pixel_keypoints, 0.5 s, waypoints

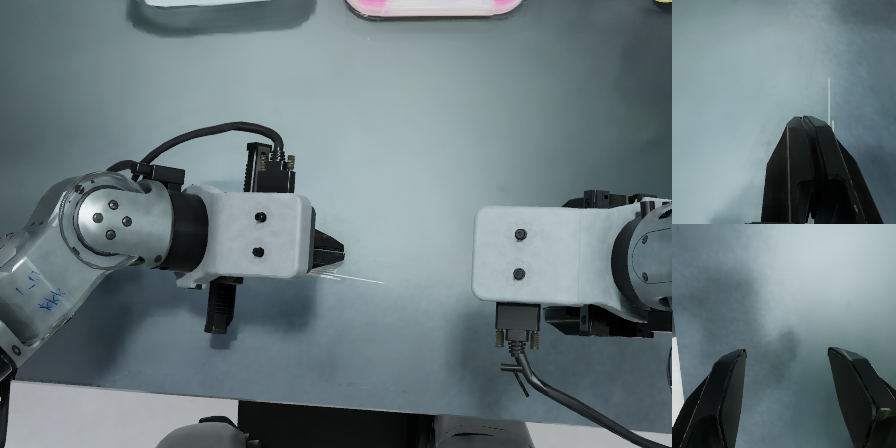R 136 28 637, -26 7 96, 8 -99 10, 45. L -5 19 709, 81 13 57, -9 99 -9, 0. Camera 717, 1 -9 -100

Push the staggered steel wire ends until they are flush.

R830554500717649500723481501 L416569490566621492567578492
